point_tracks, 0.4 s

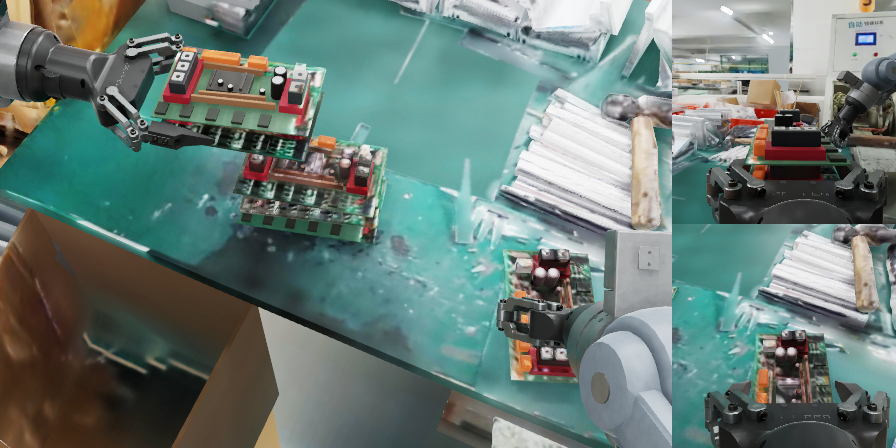R 216 83 769, 4 -5 100, 100 6 -4, 89. L -107 -114 748, 98 21 -5, -20 81 -55, 89. Camera 710, 0 -54 -84
0: (590.2, 330.5, 0.650)
1: (499.6, 304.6, 0.771)
2: (611.3, 311.6, 0.767)
10: (103.9, 79.5, 0.753)
11: (207.7, 148.3, 0.718)
12: (239.8, 65.3, 0.778)

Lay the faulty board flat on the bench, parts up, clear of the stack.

0: (589.6, 332.3, 0.651)
1: (492.2, 305.6, 0.773)
2: (617.6, 313.7, 0.768)
10: (152.7, 100.3, 0.764)
11: (260.6, 159.7, 0.735)
12: (282.5, 93.7, 0.782)
